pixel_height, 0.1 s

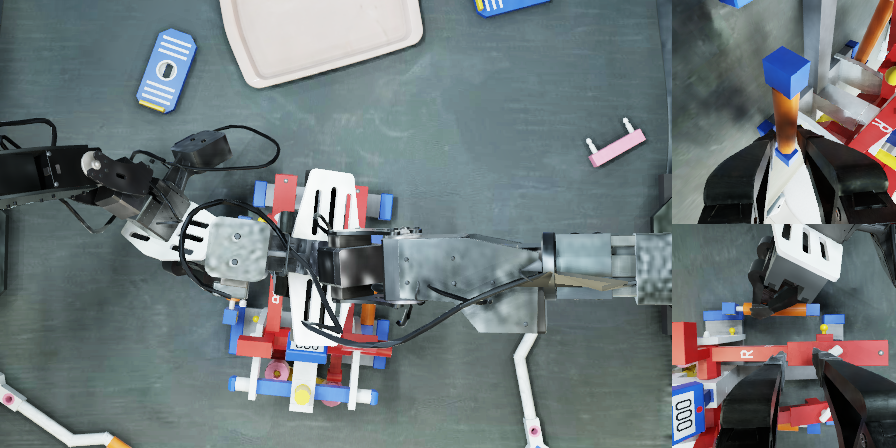R -43 732 -3, -49 87 5, 11 0 99, 19. L -102 824 -35, 58 68 -46, 69 -70 -17, 14. Camera 871, 2 100 3, 100 -2 0

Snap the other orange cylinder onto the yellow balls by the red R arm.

R280250141499501500499 L237283042500502500486
